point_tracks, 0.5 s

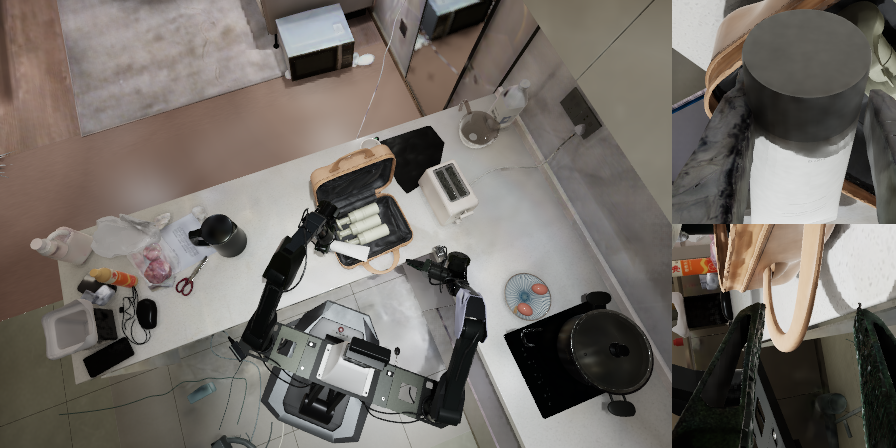R 284 152 1366, -87 -28 40, 27 39 88, 32. L -20 76 1322, 26 35 90, 29 -92 27, 40. Camera 1426, 0 -28 -96
0: (440.4, 273.9, 1.319)
1: (408.9, 261.4, 1.344)
2: (410.2, 265.4, 1.389)
10: (321.3, 233.9, 1.214)
11: (333.1, 236.9, 1.330)
12: (328.4, 251.9, 1.314)

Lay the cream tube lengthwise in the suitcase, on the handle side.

0: (440.3, 273.9, 1.319)
1: (408.9, 261.4, 1.344)
2: (410.2, 265.4, 1.389)
10: (344.1, 238.0, 1.208)
11: (351.3, 245.6, 1.320)
12: (352.7, 250.5, 1.312)
